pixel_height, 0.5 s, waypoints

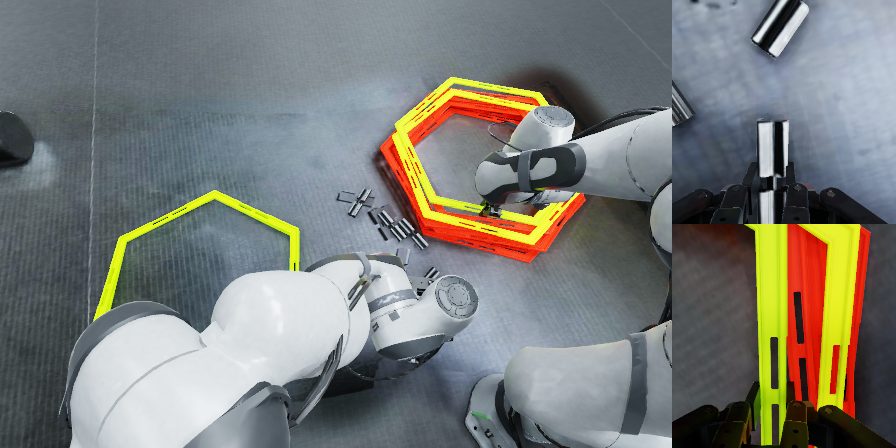R 398 858 486, 0 100 -1, -25 -1 -97, 24. L 189 900 160, 2 100 0, 99 -2 -11, 25. Camera 925, 0 89 46, 100 0 0

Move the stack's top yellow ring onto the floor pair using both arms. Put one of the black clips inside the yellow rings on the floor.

R489206094501491500476 L388328070499501502475
